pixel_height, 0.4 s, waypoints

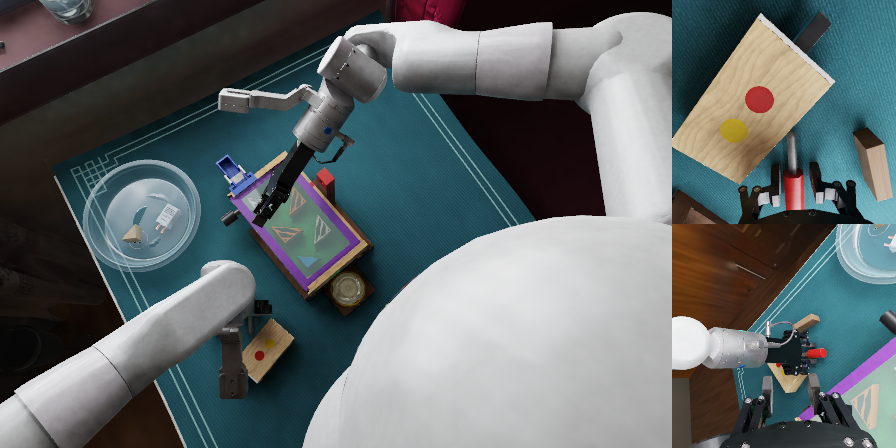R -118 708 212, -56 51 -65, -11 74 67, 33. L -168 900 70, -3 100 -1, -100 -3 -6, 28. Camera 916, 0 97 26, 100 0 0

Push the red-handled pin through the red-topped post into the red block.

R262211208500500500499 L249311015500500500480
